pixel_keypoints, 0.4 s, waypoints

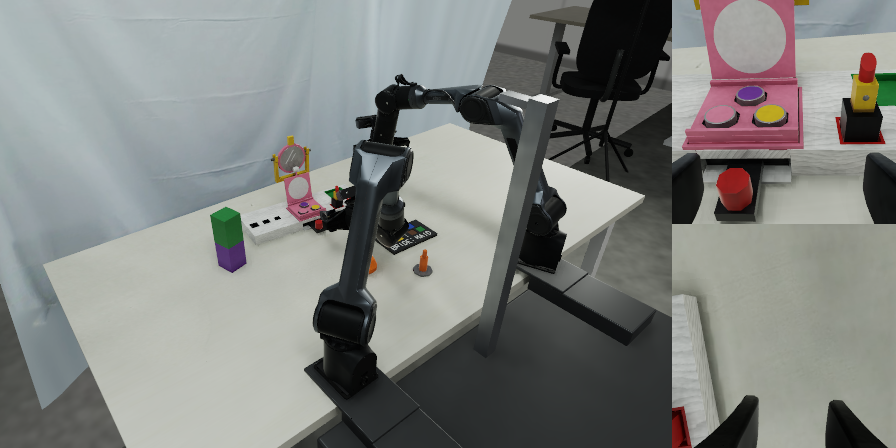R 121 -170 1391, -9 68 72, 94 -18 28, 30. L 3 -33 1245, -54 -20 82, 83 -27 49, 75. Camera 722, 0 -84 -54

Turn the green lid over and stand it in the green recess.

R548361500533414499550410501 L488508392472483399438506383
